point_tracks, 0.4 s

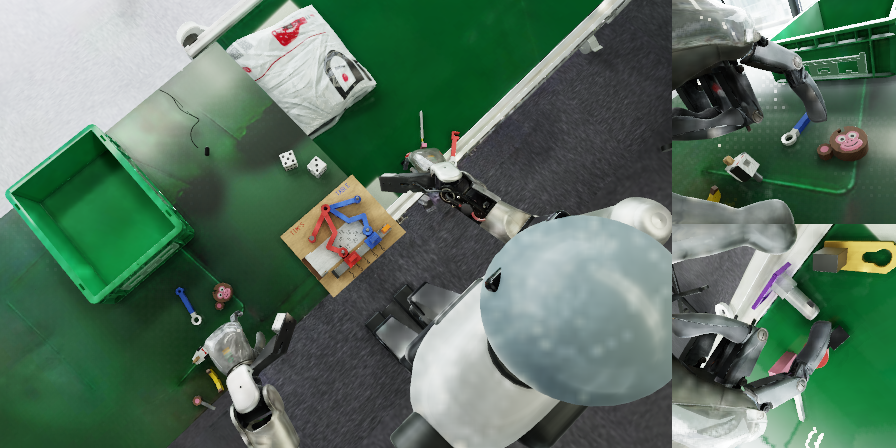R 214 -134 1299, -8 34 94, -23 -92 31, 48, tips 95 92 104, 39 156 136, 15 103 70, -4 109 76, -20 105 68. L -205 247 1063, 1 -6 100, 66 75 4, 55, tips 98 -97 96, 41 -161 135, 15 -102 70, -3 -112 70, -17 -107 70. Camera 1236, -1 -18 -98
0: (419.5, 158.8, 1.187)
1: (412.5, 188.7, 1.289)
2: (405.9, 167.9, 1.310)
3: (0.095, 0.092, 0.104)
4: (0.039, 0.156, 0.136)
5: (0.015, 0.103, 0.070)
6: (-0.004, 0.109, 0.076)
7: (-0.020, 0.105, 0.068)
10: (238.5, 343.6, 0.943)
11: (260.7, 338.7, 1.064)
12: (239.8, 315.4, 1.061)
13: (0.098, -0.097, 0.096)
14: (0.041, -0.161, 0.135)
15: (0.015, -0.102, 0.070)
16: (-0.003, -0.112, 0.070)
17: (-0.017, -0.107, 0.070)

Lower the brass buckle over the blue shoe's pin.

0: (419.0, 159.0, 1.186)
1: (412.1, 189.8, 1.287)
2: (405.0, 167.6, 1.310)
10: (238.6, 343.5, 0.943)
11: (261.4, 339.5, 1.064)
12: (239.1, 314.7, 1.061)
13: (0.098, -0.098, 0.096)
14: (0.041, -0.160, 0.135)
15: (0.015, -0.101, 0.070)
